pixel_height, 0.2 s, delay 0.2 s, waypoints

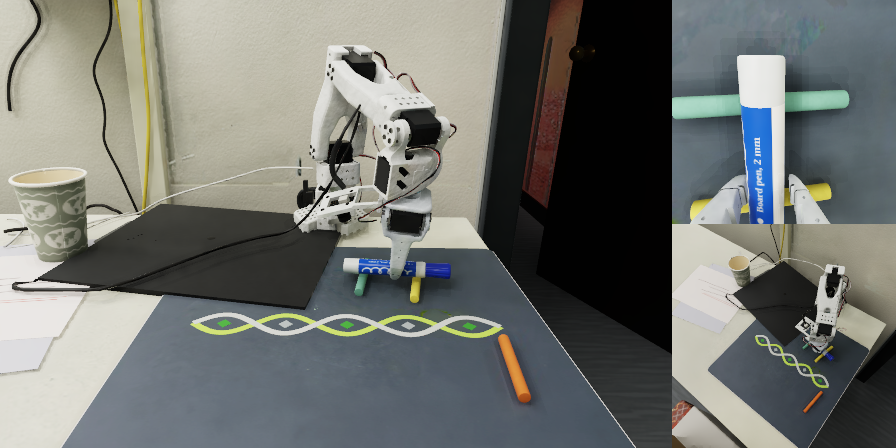R 69 236 495, -7 98 17, 16 -16 97, 16. Camera 264, 0 35 94, 100 -1 0

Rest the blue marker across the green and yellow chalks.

R396267026501499500485
